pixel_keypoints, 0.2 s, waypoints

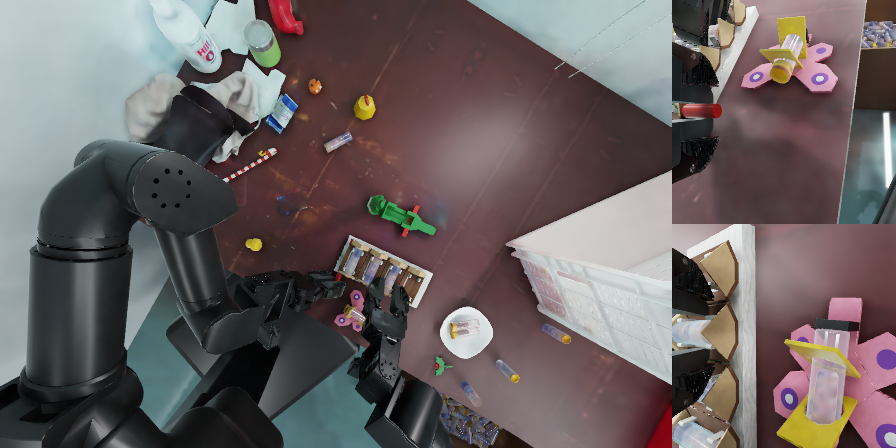R 136 156 746, 24 -54 81, -90 -43 -2, 29. L -2 149 754, 63 1 78, -72 -38 58, 13. Camera 778, 0 5 -100

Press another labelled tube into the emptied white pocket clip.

R551655453565602459545587458 L465597501496583497501589507
